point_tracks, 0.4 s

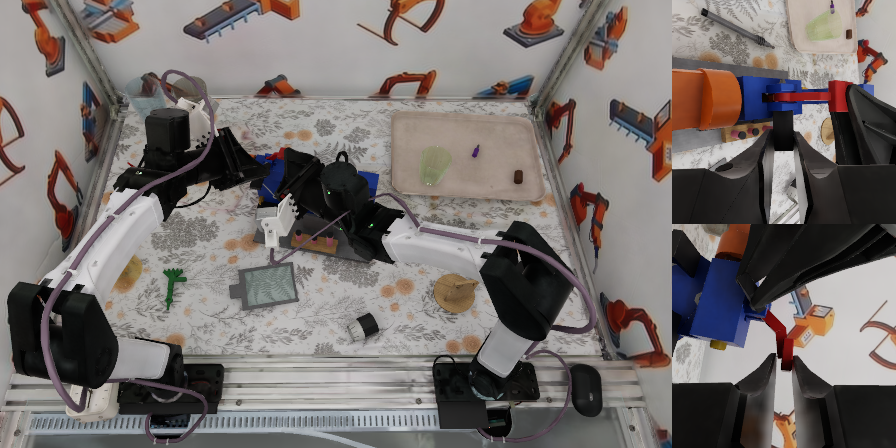R -89 -123 868, -75 -48 45, -16 -53 -83, 12. L -147 -102 880, 62 -30 72, 70 -21 -68, 15. Camera 954, 2 -49 -87
0: (336.6, 186.3, 0.814)
1: (290.4, 163.7, 0.881)
2: (286.2, 152.7, 0.855)
10: (207.3, 185.4, 0.793)
11: (264.5, 167.5, 0.868)
12: (253.7, 172.8, 0.892)

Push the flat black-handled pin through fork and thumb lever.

0: (336.7, 186.4, 0.814)
1: (291.4, 166.2, 0.888)
2: (285.3, 150.3, 0.849)
10: (207.3, 184.3, 0.794)
11: (266.0, 165.5, 0.865)
12: (252.0, 172.5, 0.896)
